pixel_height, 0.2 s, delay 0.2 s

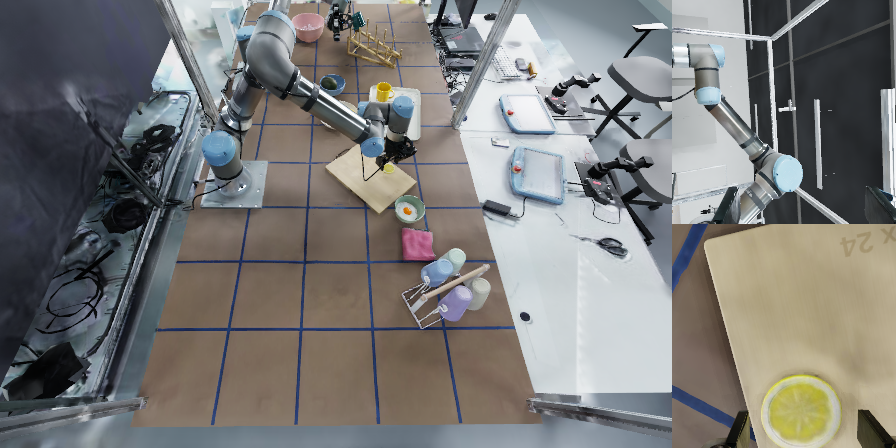R 235 973 837, 0 100 0, -86 0 -51, 75. L 10 714 1464, 9 -42 -90, -4 -91 42, 84. Camera 1010, 0 87 49, 100 -1 0

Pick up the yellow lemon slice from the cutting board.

R388167027500500501499 L337023296500500500501
